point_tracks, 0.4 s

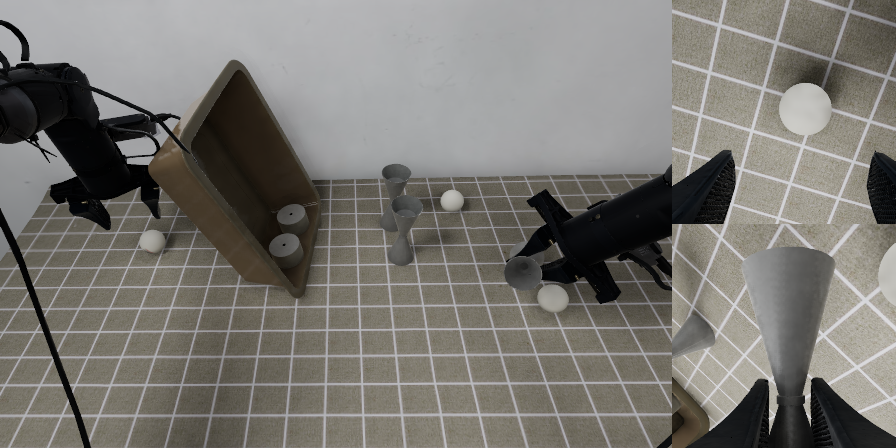R 250 55 548, -44 43 79, 52 84 -16, 20. L -310 -15 627, -1 58 81, 96 -22 17, 65. Camera 535, -3 -69 -72
0: (613.6, 227.5, 0.453)
1: (516.6, 252.5, 0.551)
2: (534.7, 278.7, 0.545)
10: (94.5, 157.4, 0.530)
11: (159.9, 208.2, 0.635)
12: (101.0, 220.2, 0.620)

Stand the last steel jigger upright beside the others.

0: (551.2, 230.2, 0.468)
1: (455.7, 258.5, 0.543)
2: (459.2, 272.7, 0.534)
10: (94.4, 157.4, 0.530)
11: (160.0, 208.1, 0.635)
12: (100.6, 220.2, 0.620)
